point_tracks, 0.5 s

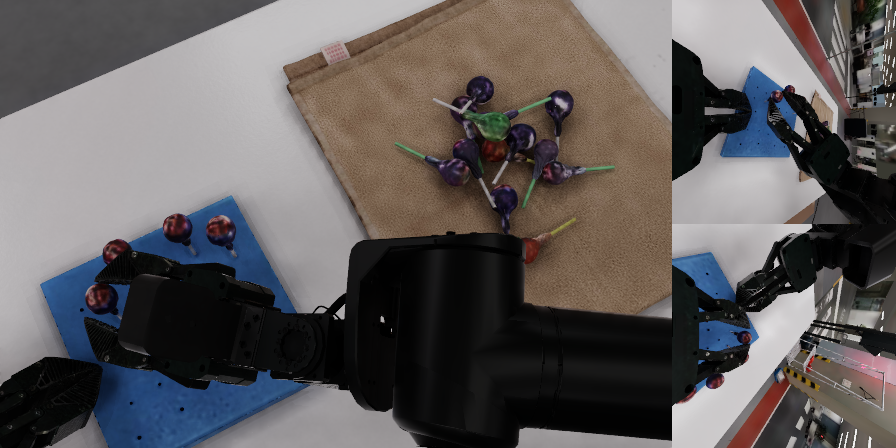R -199 66 712, -80 -9 59, 22 -96 15, 31. L -214 133 727, 52 -28 81, 73 63 -25, 0. Camera 745, 0 -41 -91
0: (201.3, 324.2, 0.641)
1: (94.0, 331.6, 0.708)
2: (109.6, 272.4, 0.716)
10: (-30.2, 446.0, 0.631)
11: (97.7, 385.0, 0.725)
12: (82.6, 369.4, 0.730)

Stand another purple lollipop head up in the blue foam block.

0: (231.4, 320.1, 0.624)
1: (119.3, 327.7, 0.692)
2: (135.3, 266.9, 0.700)
10: (-27.2, 458.4, 0.639)
11: (97.6, 399.5, 0.735)
12: (82.5, 384.3, 0.741)
